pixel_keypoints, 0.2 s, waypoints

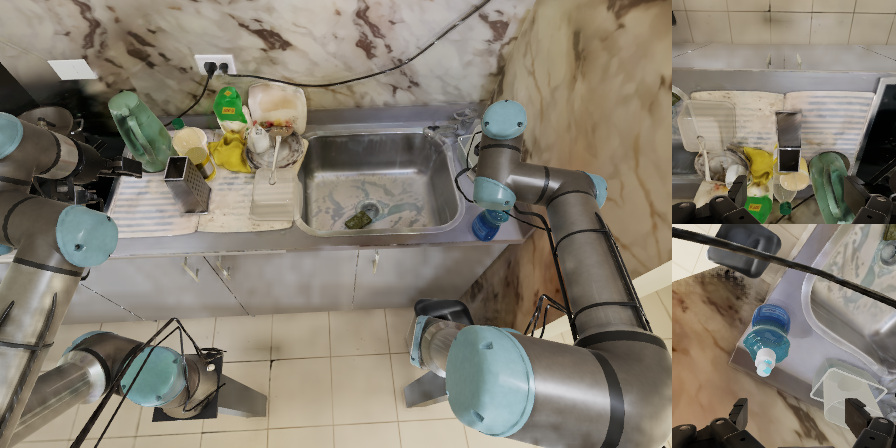R 430 -131 932, 39 20 90, -60 -68 41, 88. L -468 -107 767, -2 3 100, -100 5 -2, 88. Camera 1257, -1 -50 -86

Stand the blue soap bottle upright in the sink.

R657403516674447511645406511
